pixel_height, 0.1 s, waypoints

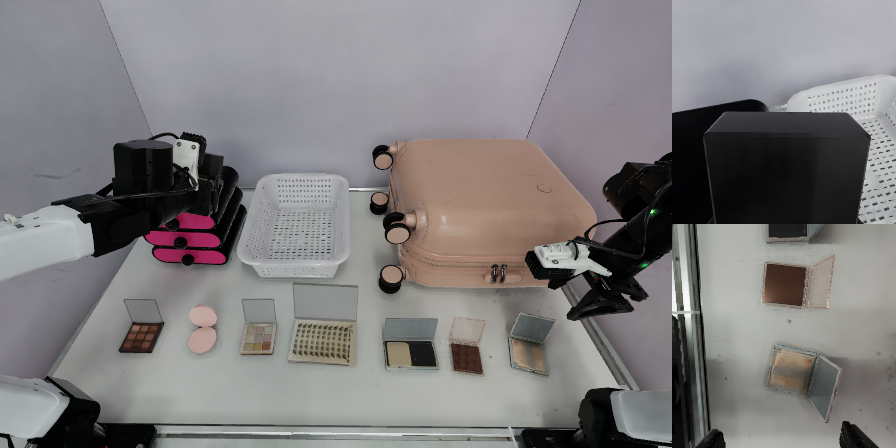R 373 463 336, -33 94 0, 1 0 100, 56. L -260 390 562, 12 36 93, 98 13 -18, 52. Camera 682, 0 67 75, 100 0 0

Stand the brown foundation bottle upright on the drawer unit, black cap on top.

R566298220500500500501 L192169316520491493487
